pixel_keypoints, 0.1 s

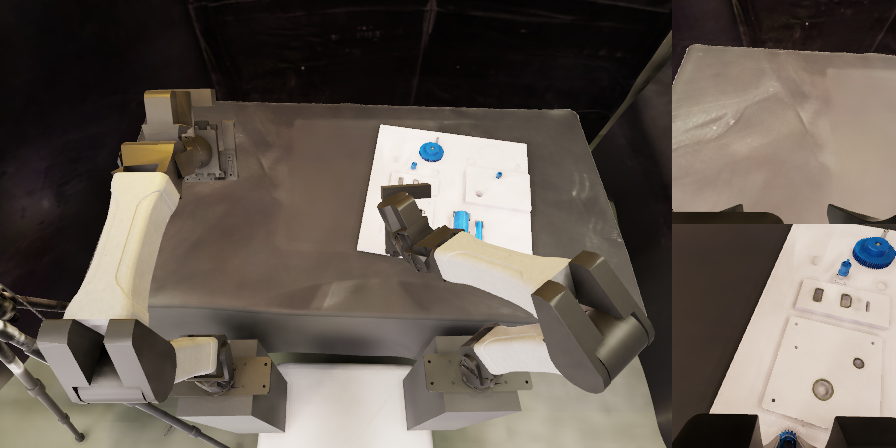R 132 38 891, -5 -25 97, 100 -7 3, 12. L -232 -101 769, 0 -27 96, 100 -2 0, 73. Camera 821, -1 -51 -86

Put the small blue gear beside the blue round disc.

R572554501555527501565526501 L357437500403420500354422500
